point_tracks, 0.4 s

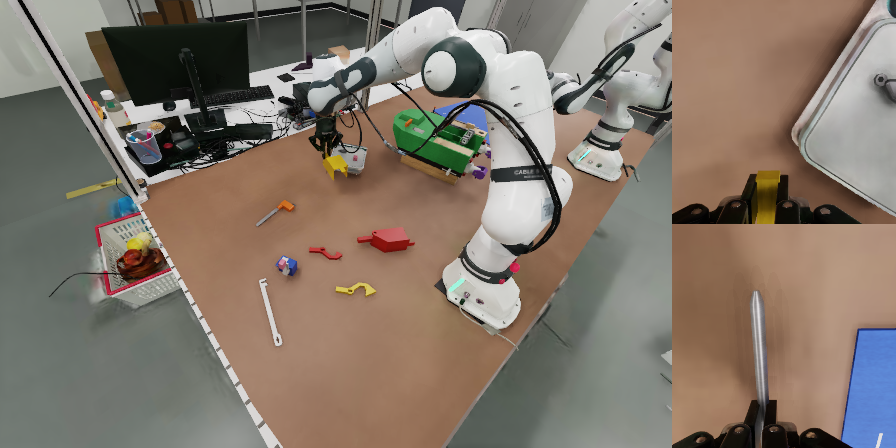R 863 -380 1389, 19 55 81, -54 -63 55, 7. L -39 -272 1141, -2 68 73, 92 -27 28, 16. Camera 752, 7 -67 -74
0: (524.0, 124.3, 1.291)
1: (518.0, 146.4, 1.381)
2: (513.0, 143.7, 1.396)
10: (326.0, 126.9, 1.053)
11: (330.5, 154.1, 1.146)
12: (321.9, 156.0, 1.136)

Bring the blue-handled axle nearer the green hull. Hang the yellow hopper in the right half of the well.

0: (523.3, 127.0, 1.264)
1: (515.2, 148.0, 1.362)
2: (511.0, 146.1, 1.371)
10: (338.0, 114.7, 1.038)
11: (340.5, 143.8, 1.127)
12: (336.1, 145.3, 1.120)
